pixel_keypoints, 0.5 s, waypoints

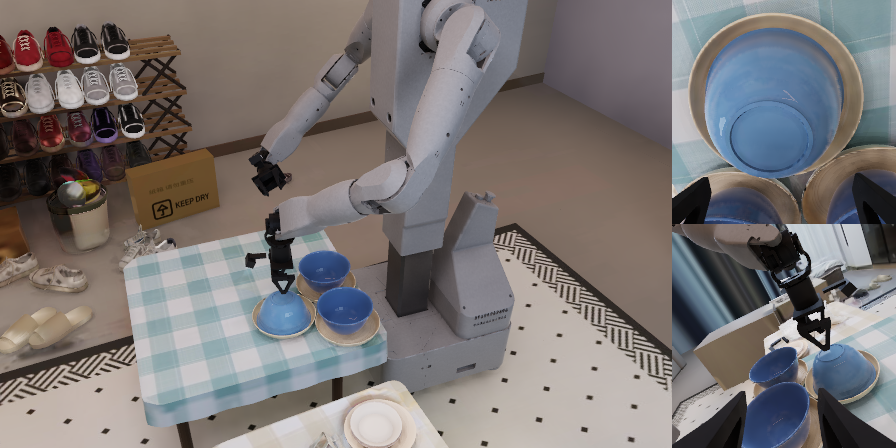R -209 -113 2055, 26 52 -81, -86 51 5, 44. L -163 174 1860, -1 83 55, -14 -55 82, 87. Base. Camera 1343, 0 -83 -56

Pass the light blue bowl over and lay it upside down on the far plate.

R432425500447441500429458500 L444512479444545482447580477
